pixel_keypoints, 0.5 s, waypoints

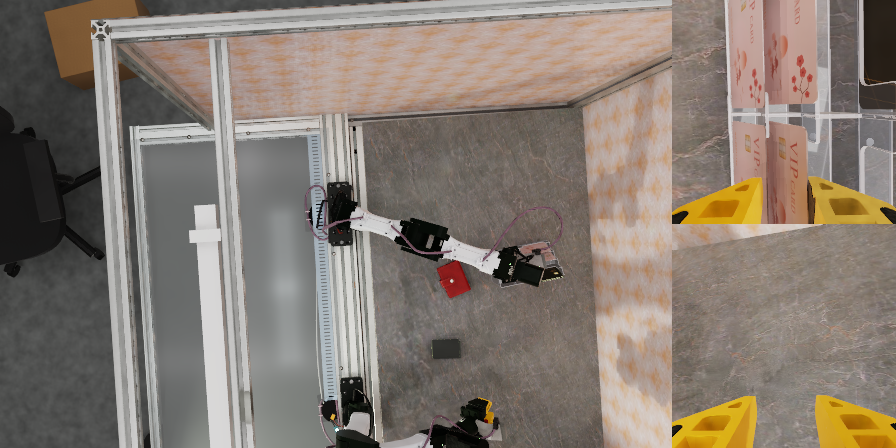R 444 539 1850, 73 -32 60, 21 94 25, 31. L 541 118 1938, 38 -2 92, 20 98 -6, 22. Camera 2000, 2 0 -100

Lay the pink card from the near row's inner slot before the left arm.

R626808500650763499653789501 L669561500673561501672551500
